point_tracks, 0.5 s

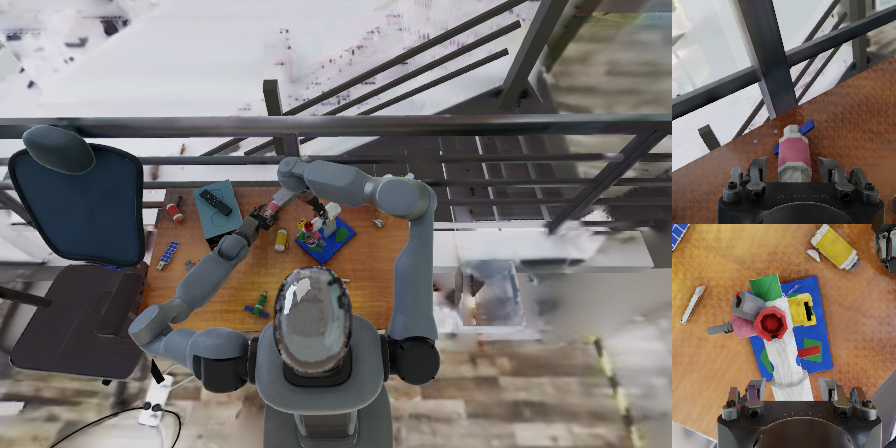R -49 -39 1359, 23 33 91, -54 -74 41, 58. L -259 -59 1569, 29 -49 82, 85 52 0, 55. Camera 1370, 0 -48 -88
0: (312.0, 199.2, 1.249)
1: (327.9, 221.0, 1.343)
2: (316.1, 204.7, 1.375)
10: (257.4, 223.7, 1.471)
11: (279.2, 214.0, 1.569)
12: (263.2, 204.3, 1.569)

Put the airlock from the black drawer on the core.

0: (311.2, 198.6, 1.245)
1: (327.3, 220.7, 1.338)
2: (315.3, 204.3, 1.370)
10: (258.1, 223.1, 1.474)
11: (274.3, 209.7, 1.572)
12: (270.0, 207.1, 1.572)
